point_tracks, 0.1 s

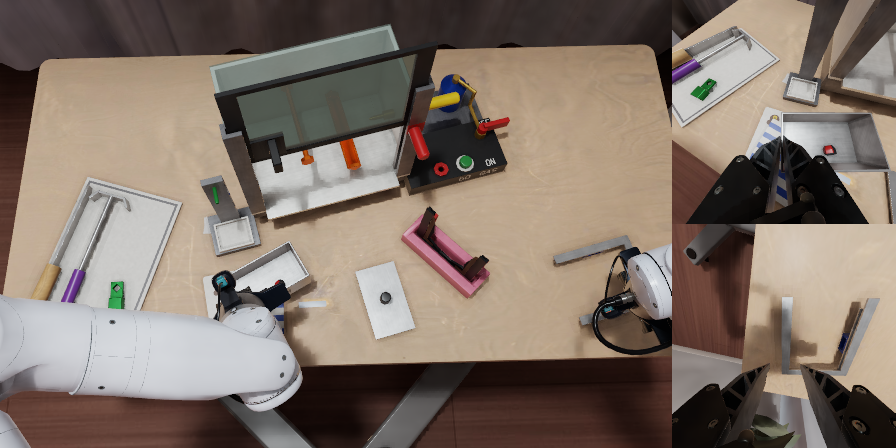R 462 123 923, 25 24 94, -28 -91 31, 36. L -151 116 921, -27 -15 95, 86 -48 16, 2. Camera 990, 0 -32 -95
0: (655.7, 293.7, 0.810)
1: (644.3, 321.2, 0.914)
2: (628.3, 286.5, 0.931)
10: (247.4, 324.1, 0.807)
11: (243.8, 296.0, 0.923)
12: (230.8, 303.4, 0.919)

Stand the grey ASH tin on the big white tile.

0: (655.8, 293.6, 0.810)
1: (644.4, 321.0, 0.914)
2: (628.4, 286.5, 0.931)
10: (212.7, 326.0, 0.801)
11: (205.4, 300.9, 0.914)
12: (194.9, 309.6, 0.910)
